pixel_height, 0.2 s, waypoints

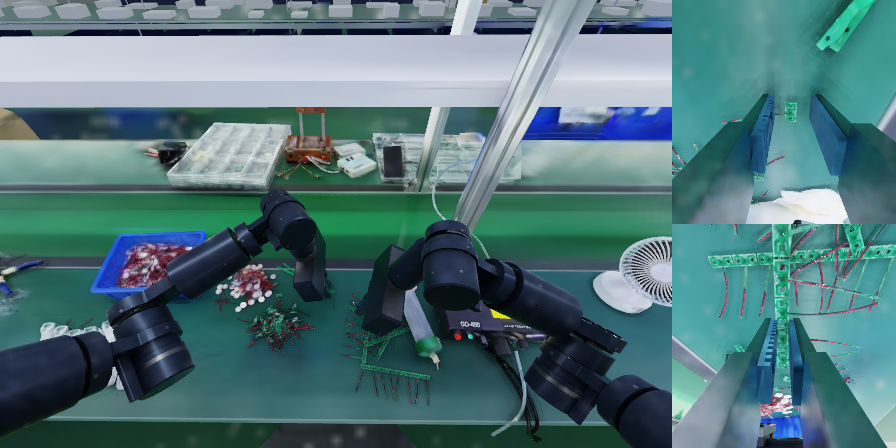R 54 587 289, -36 93 10, -26 0 -97, 8. L -27 634 370, 27 96 -1, 1 0 100, 24. Base. Head 0 46. Camera 652, 0 72 69, 100 1 0

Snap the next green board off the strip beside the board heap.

R361309064499501500492 L327287027500500500506 E500499
